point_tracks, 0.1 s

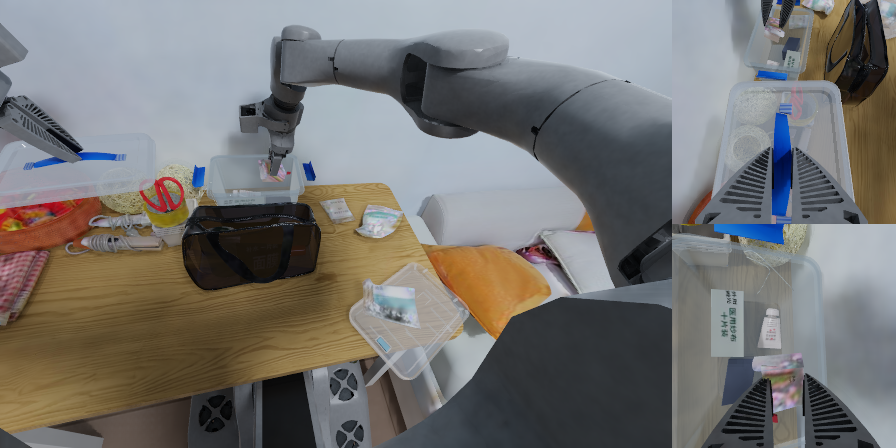R -187 -172 801, -31 41 86, -16 -91 38, 41. L -523 -144 535, 21 50 84, 39 74 -54, 23. Base. Head -15 49. Camera 633, 14 -67 -73
0: (277.8, 138.2, 0.698)
1: (273.3, 174.6, 0.789)
2: (271.9, 157.5, 0.812)
10: (-6.3, 96.5, 0.434)
11: (69.4, 157.7, 0.523)
12: (72.5, 144.5, 0.547)
base: (0.000, 0.000, 0.000)
head: (-0.259, 0.850)

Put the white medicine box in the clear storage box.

0: (278.3, 145.2, 0.718)
1: (274.1, 179.4, 0.811)
2: (272.6, 162.8, 0.833)
10: (-6.3, 96.4, 0.434)
11: (69.5, 157.0, 0.524)
12: (72.3, 145.2, 0.545)
